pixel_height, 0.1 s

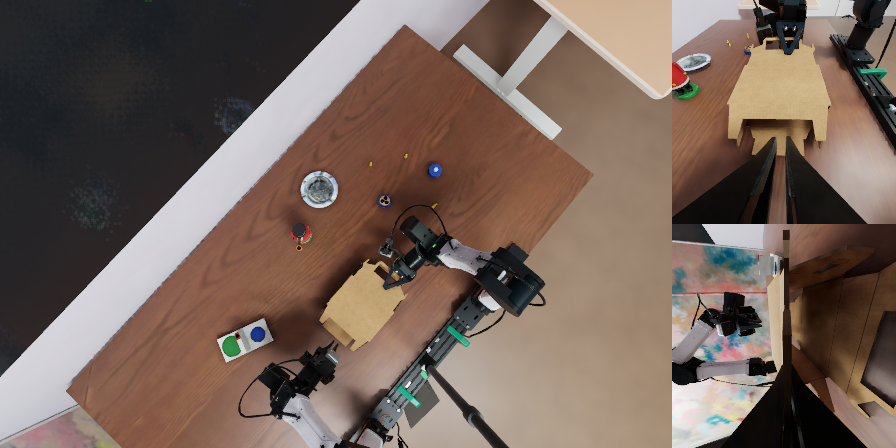R 138 1252 -8, -71 28 -65, 20 96 19, 3. L -18 1231 -179, 57 51 65, 75 0 -66, 9. Camera 1345, -1 99 13, 100 1 0

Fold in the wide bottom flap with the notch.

R387285093500500500497 L340338113499500499503
